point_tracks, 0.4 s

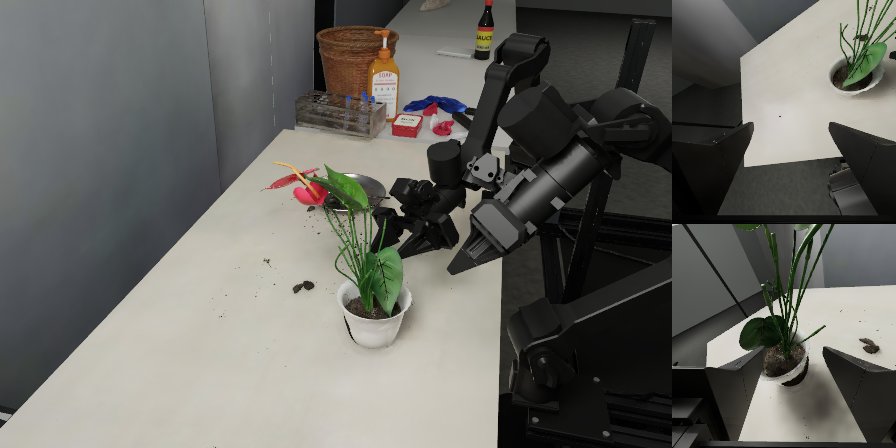R 88 48 977, -70 60 -40, -55 -10 83, 66. L 161 48 702, -66 68 31, 40 -3 92, 86. Camera 669, 0 -86 -51
0: (430.3, 211.0, 1.025)
1: (402.9, 255.1, 0.942)
2: (371.9, 248.4, 1.012)
10: (539.3, 195.6, 0.664)
11: (472.5, 259.0, 0.750)
12: (456.1, 266.9, 0.653)

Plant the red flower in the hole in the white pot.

0: (439.2, 199.1, 1.030)
1: (413.9, 241.5, 0.944)
2: (379.9, 235.6, 1.020)
10: (539.2, 195.6, 0.665)
11: (472.5, 259.1, 0.751)
12: (456.0, 267.0, 0.654)
